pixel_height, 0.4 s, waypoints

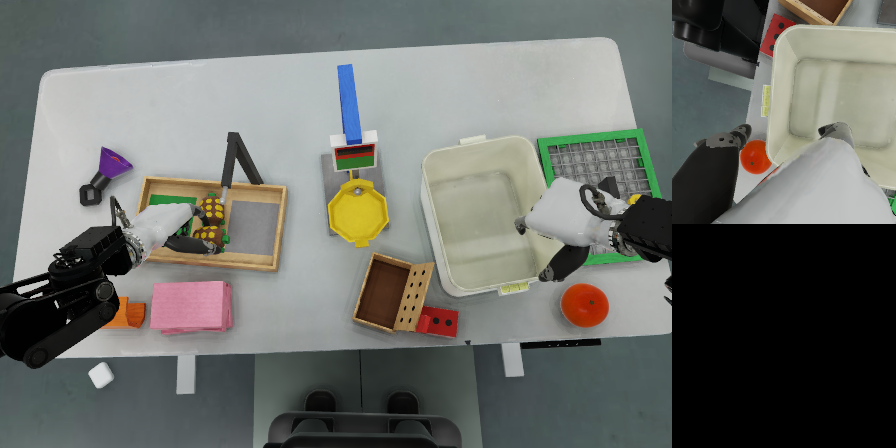R 254 737 179, -9 98 -18, -27 15 95, 60, tips 41 84 228, 50 164 224, 11 109 168, -6 123 161, -22 138 155. L -258 841 228, 52 85 -3, -46 31 83, 45, tips -41 91 230, -51 154 229, -16 105 170, 1 120 164, 17 134 159. Camera 869, -5 96 29, 100 5 0

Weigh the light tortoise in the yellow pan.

R543251132500500500499t500500500 L262266045501501502487t500500500m500500500
